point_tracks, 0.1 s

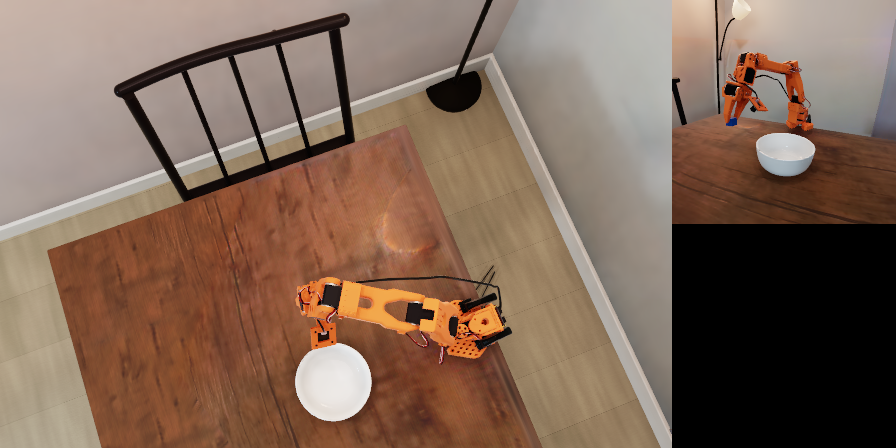R -53 134 1101, -23 16 96, 96 -15 25, 19. Camera 1198, 0 -22 -98
0: (319.7, 297.1, 0.986)
1: (294.8, 302.3, 1.096)
2: (316.4, 298.3, 1.106)

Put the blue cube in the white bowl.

0: (319.6, 312.1, 0.979)
1: (298.2, 316.7, 1.091)
2: (312.7, 313.5, 1.098)
